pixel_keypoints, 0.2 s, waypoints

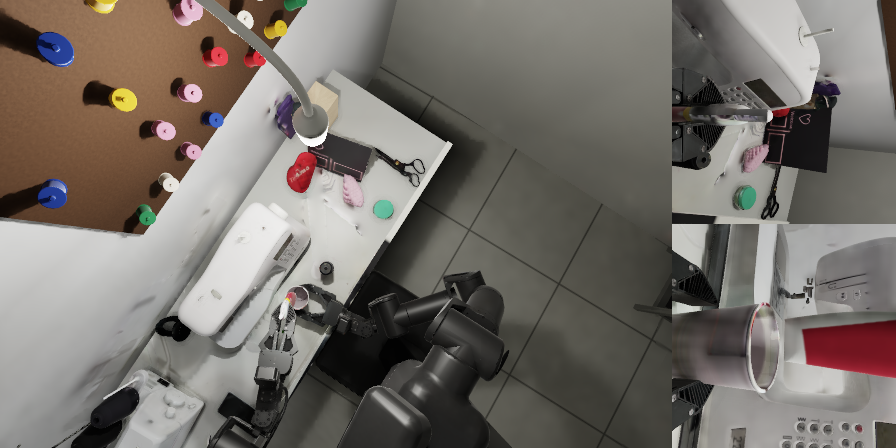R -127 231 1076, -92 -37 16, 38 -92 9, 64. L -129 216 841, 10 -84 54, 99 11 -1, 14. Camera 1154, 0 -11 -99

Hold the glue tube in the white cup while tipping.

R495627500459614502465596498 L446692536459622534451620534
